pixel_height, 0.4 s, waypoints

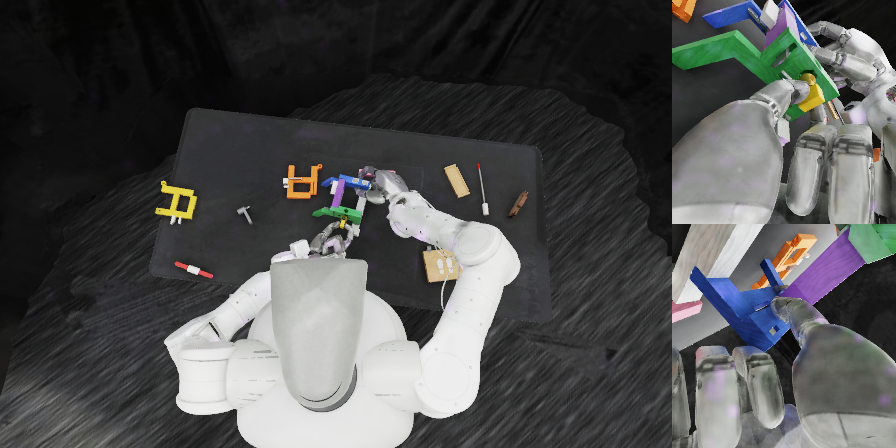R 60 1207 503, -74 64 20, -26 0 -97, 18, tips -42 -82 196, -41 -107 197, -24 -78 98, -3 -82 92, 18 -87 80. L 11 1207 373, 35 -19 92, 93 -4 -37, 8, tips -40 85 192, -41 100 193, -25 75 101, -5 78 96, 15 80 86. Camera 1288, -1 96 30, 100 1 0

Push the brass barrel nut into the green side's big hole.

R358184081500500500482r500500500 L343224083500501499492t500499500i500500500l500500500
